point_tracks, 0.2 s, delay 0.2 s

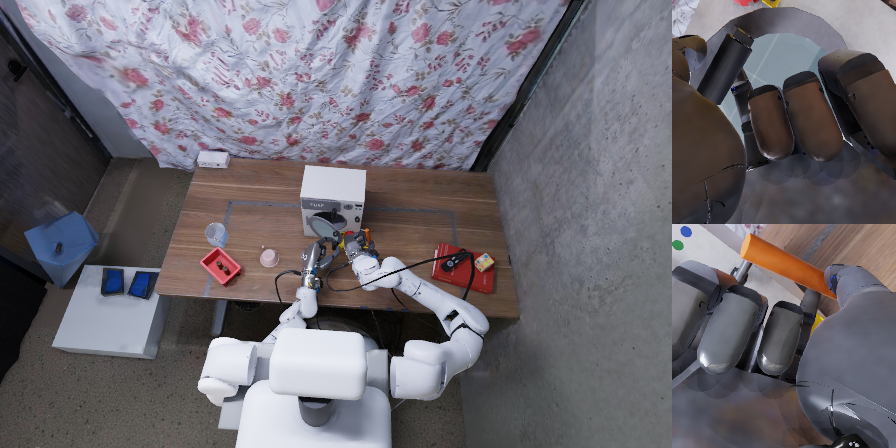R 127 66 1369, 62 -49 61, 78 35 -51, 10, tips -57 -152 228, -59 -172 227, -25 -141 141, -5 -144 132, 11 -151 128. L 6 83 1409, 79 -25 56, -53 -73 42, 13, tips -66 152 213, -68 177 217, -35 149 126, -21 153 116, -2 162 108. Camera 1383, 2 -52 -86
0: (350.5, 258.1, 1.295)
1: (365.8, 239.7, 1.376)
2: (372.2, 242.6, 1.361)
3: (-0.057, -0.152, 0.228)
4: (-0.059, -0.172, 0.227)
5: (-0.025, -0.141, 0.141)
6: (-0.005, -0.144, 0.132)
7: (0.011, -0.151, 0.128)
10: (312.5, 253.7, 1.341)
11: (335.2, 241.7, 1.416)
12: (339.6, 248.0, 1.402)
13: (-0.066, 0.152, 0.213)
14: (-0.068, 0.177, 0.217)
15: (-0.035, 0.149, 0.126)
16: (-0.021, 0.153, 0.116)
17: (-0.002, 0.162, 0.108)

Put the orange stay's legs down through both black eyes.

0: (351.1, 261.6, 1.291)
1: (360.6, 235.5, 1.357)
2: (365.6, 235.5, 1.342)
10: (312.5, 253.7, 1.341)
11: (335.2, 241.8, 1.416)
12: (339.5, 247.9, 1.402)
14: (-0.068, 0.178, 0.217)
15: (-0.035, 0.149, 0.125)
